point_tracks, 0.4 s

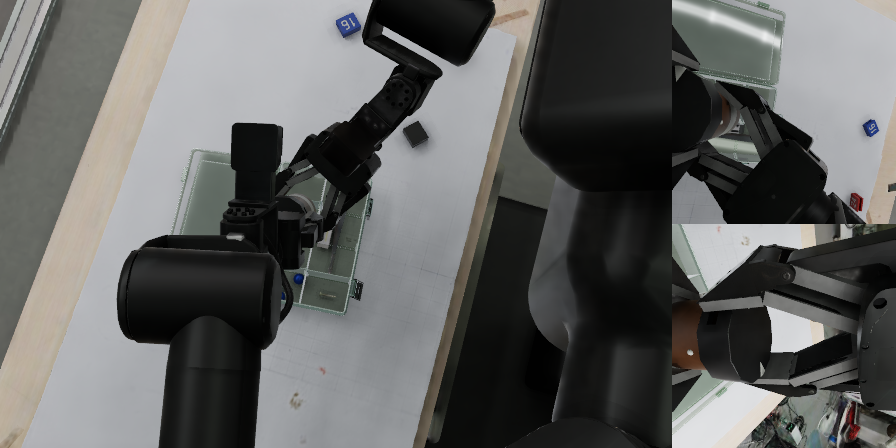R -51 -13 981, -62 67 41, -73 -68 0, 50. L -63 -2 932, 12 -19 97, 99 5 -11, 59. Camera 1103, 0 -23 -97
0: (355.6, 145.3, 0.932)
1: (315.3, 232.5, 0.981)
2: (274.3, 194.4, 0.981)
10: (261.6, 243.4, 0.815)
11: (316.1, 223.7, 0.928)
12: (250.4, 220.2, 0.937)

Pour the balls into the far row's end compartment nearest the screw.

0: (354.0, 145.3, 0.932)
1: (307.6, 227.2, 0.980)
2: (278.5, 200.1, 0.980)
10: (264.4, 243.7, 0.815)
11: (310.7, 223.7, 0.929)
12: (261.1, 221.0, 0.936)
